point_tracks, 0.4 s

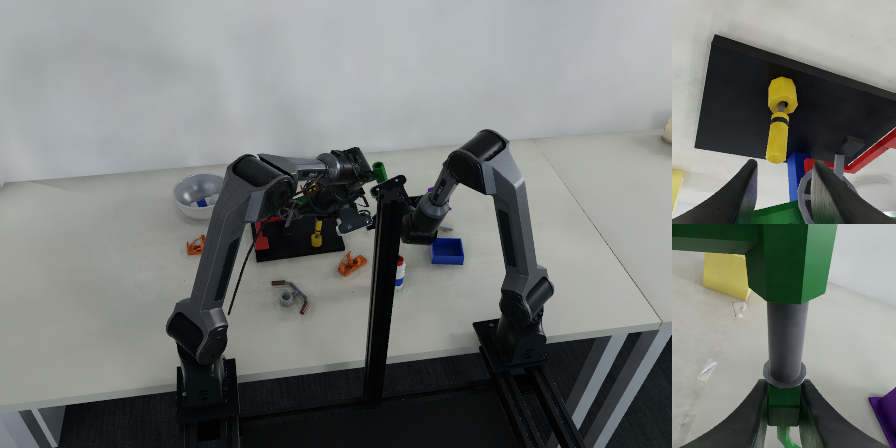R 127 -49 1455, -18 -28 94, 92 -40 6, 16. L -33 -18 1368, -31 40 86, -85 30 -44, 29. Camera 1000, 2 -75 -66
0: (404.3, 216.8, 1.342)
1: (383.0, 206.1, 1.454)
2: (396.8, 200.1, 1.456)
10: (338.1, 192.2, 1.265)
11: (311.5, 219.2, 1.357)
12: (330.3, 212.8, 1.379)

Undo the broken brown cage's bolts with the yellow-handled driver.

0: (401.6, 223.4, 1.350)
1: (384.8, 210.9, 1.464)
2: (398.1, 205.8, 1.464)
10: (338.2, 192.1, 1.265)
11: (311.3, 219.2, 1.357)
12: (330.6, 212.6, 1.379)
